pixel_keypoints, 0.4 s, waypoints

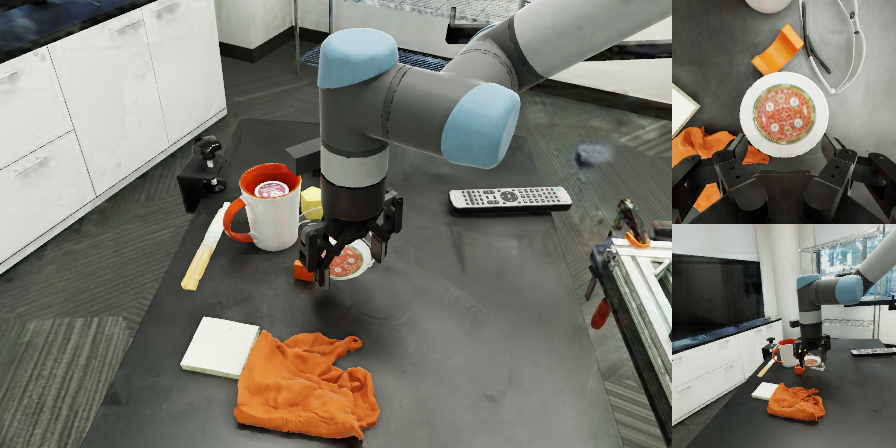R 19 56 706, 0 76 65, 84 -35 42, 78. Camera 577, 1 -76 -65

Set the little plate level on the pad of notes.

R392535413386684404420605442
